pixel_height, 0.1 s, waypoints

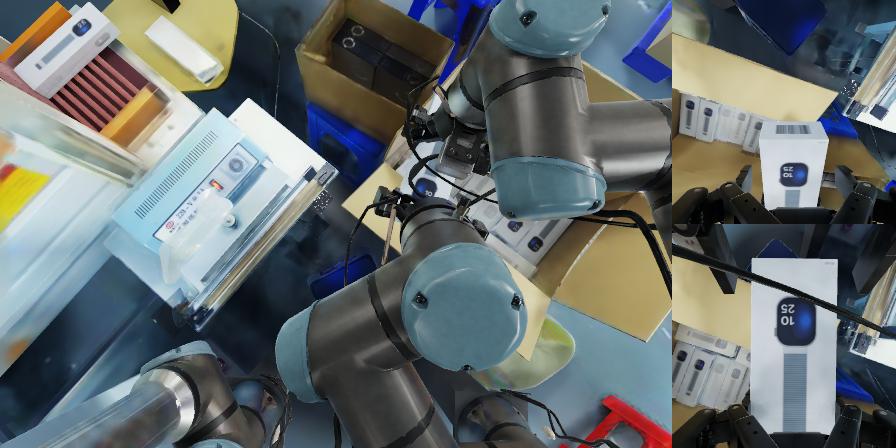R 162 532 198, 0 100 0, -93 0 36, 77. L 124 489 98, 15 90 42, -94 -1 35, 88. Camera 780, -2 99 14, 100 2 0

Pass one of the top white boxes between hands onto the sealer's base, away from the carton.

R437152249500499500484 L423201279500500500500
